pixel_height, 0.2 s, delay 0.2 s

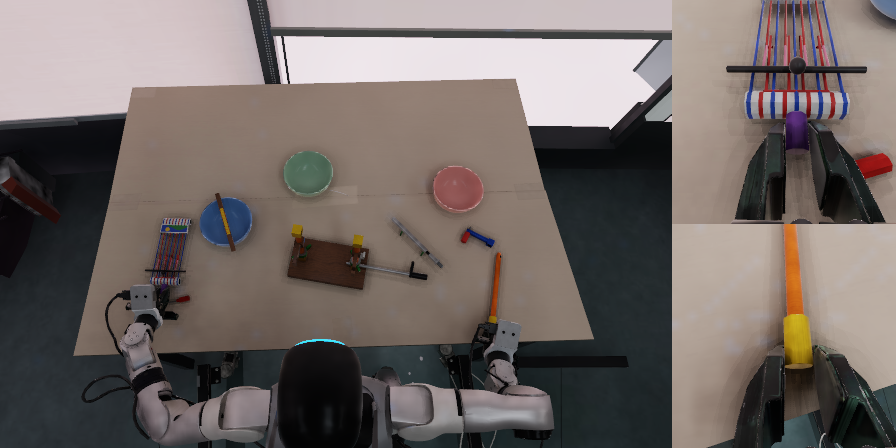R 374 1066 182, 19 63 75, 97 1 -25, 17. L -419 1053 270, 3 55 84, 100 0 -3, 14. Camera 1077, 0 92 39, 100 0 0

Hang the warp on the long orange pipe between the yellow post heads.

R492328011500500500488 L172273090527514504486
